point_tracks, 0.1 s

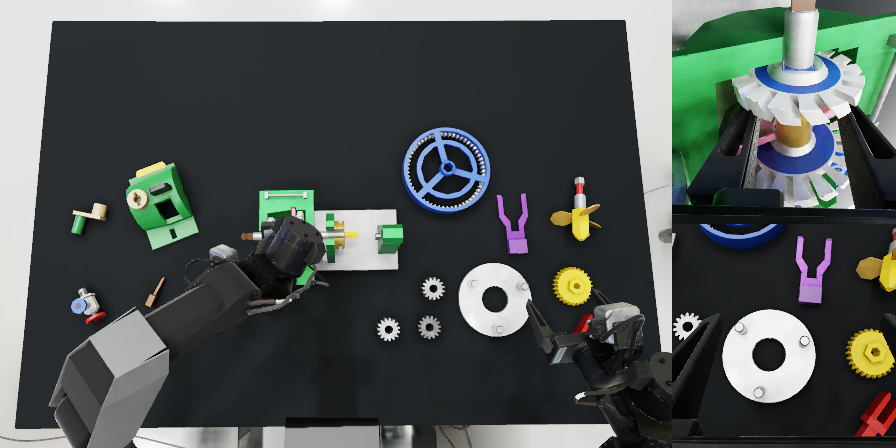R 335 113 650, -12 -69 71, 99 -15 2, 93. L -89 20 759, 0 -38 92, -2 -92 -38, 42. Camera 853, 0 -14 -99
0: (609.3, 377.5, 0.564)
1: (525.8, 307.0, 0.649)
2: (601.2, 295.0, 0.651)
10: (275.7, 269.0, 0.648)
11: (283.0, 218.8, 0.747)
12: (285.3, 251.8, 0.771)

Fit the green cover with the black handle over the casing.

0: (609.3, 377.5, 0.564)
1: (525.7, 307.0, 0.649)
2: (601.3, 295.0, 0.651)
10: (270.5, 284.5, 0.618)
11: (280.6, 229.0, 0.716)
12: (281.4, 263.0, 0.741)
